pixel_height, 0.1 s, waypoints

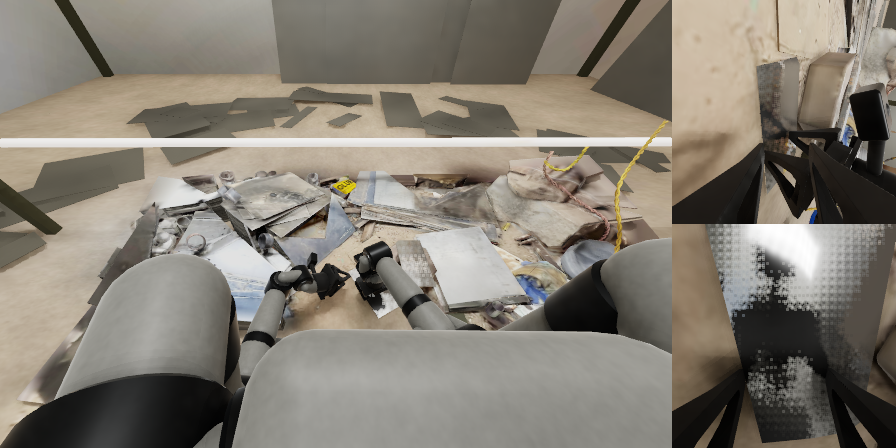R 127 723 368, 5 100 7, 91 -8 40, 61. L 31 673 389, 75 53 40, 46 -85 25, 35. Base. Camera 738, 0 72 69, 100 0 0

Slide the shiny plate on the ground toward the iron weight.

R372292015501500499499 L346280057500500500501 B500500500
